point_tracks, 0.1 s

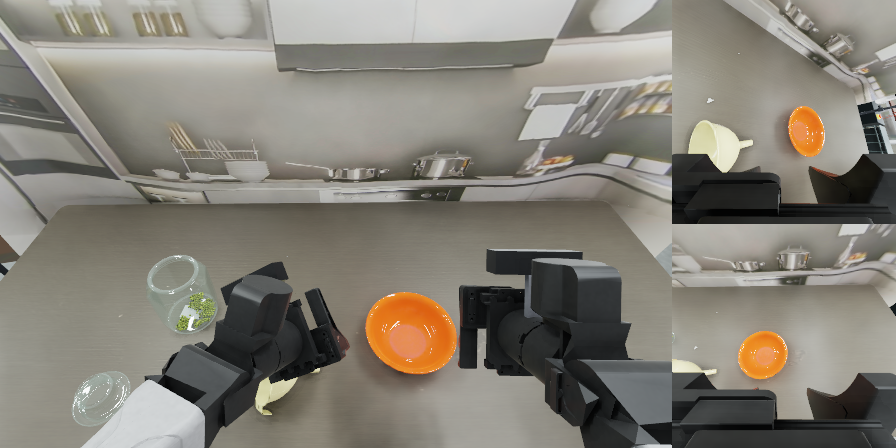R 214 168 503, 2 -2 100, 100 1 -2, 74. L -19 200 561, 39 3 92, 84 -42 -34, 74. Camera 694, 0 -72 -69
0: (536.0, 384.9, 0.383)
1: (456.1, 344.6, 0.504)
2: (524.4, 345.8, 0.502)
10: (283.4, 382.0, 0.451)
11: (349.9, 343.8, 0.545)
12: (299.6, 362.1, 0.577)

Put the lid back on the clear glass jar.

0: (535.9, 384.7, 0.384)
1: (456.1, 344.7, 0.505)
2: (524.3, 345.9, 0.503)
10: (250.9, 407.8, 0.430)
11: (316.9, 356.8, 0.534)
12: (264.1, 375.7, 0.558)
